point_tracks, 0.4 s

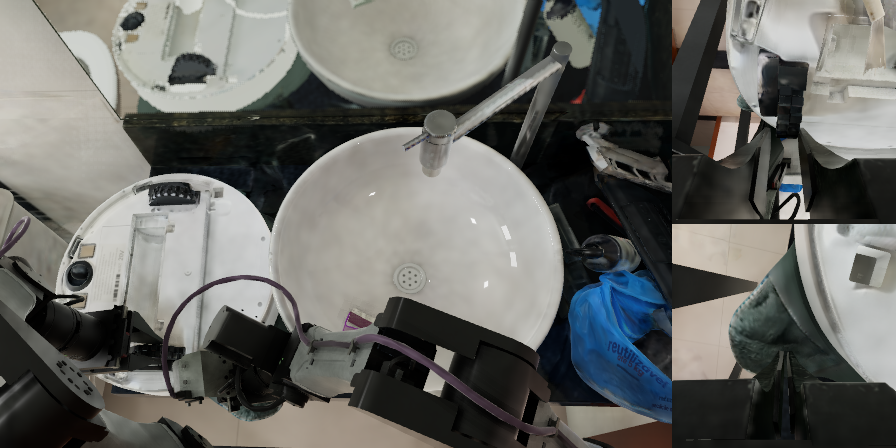R -116 237 875, -49 39 78, -18 -92 35, 3. L -260 180 825, 30 41 86, -1 -90 43, 25. Camera 930, -7 -41 -91
0: (293.1, 366.5, 0.781)
1: (259.4, 390.8, 0.871)
2: (257.2, 374.9, 0.879)
10: (94.9, 330.8, 0.722)
11: (153.0, 336.5, 0.835)
12: (149.1, 368.5, 0.815)

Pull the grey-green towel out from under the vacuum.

0: (300.3, 369.5, 0.793)
1: (267.4, 393.8, 0.883)
2: (265.3, 378.6, 0.891)
10: (94.9, 329.7, 0.722)
11: (149.7, 342.7, 0.831)
12: (147.7, 356.9, 0.823)
